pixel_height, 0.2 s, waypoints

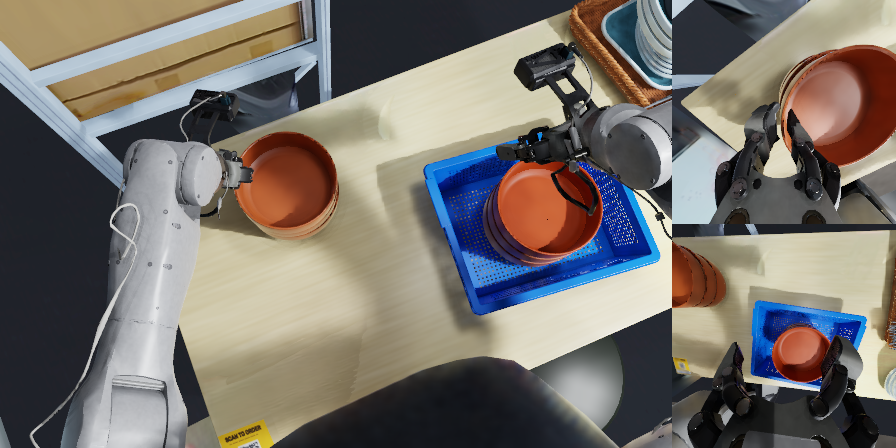R 281 795 339, -28 87 40, 90 9 43, 110. L -163 938 338, 18 92 34, 98 -12 -17, 9. Camera 1062, 0 97 26, 100 0 0

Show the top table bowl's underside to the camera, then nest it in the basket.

R530137268501500501457 L238165151500500500491
